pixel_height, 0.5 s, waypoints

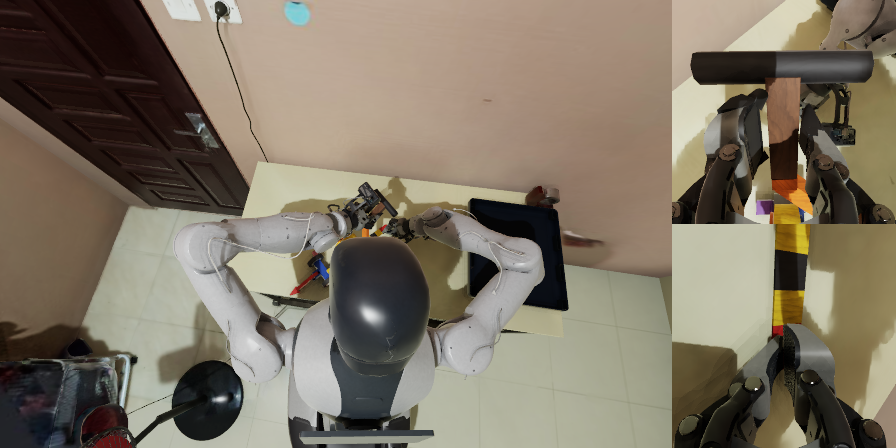R 195 1215 414, -63 76 14, -53 -55 65, 0. L 127 946 389, 74 49 47, 55 -4 -83, 23. Camera 1227, -1 94 34, 100 1 0

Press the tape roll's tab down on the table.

R386231008499500499500 L373214280500500500477
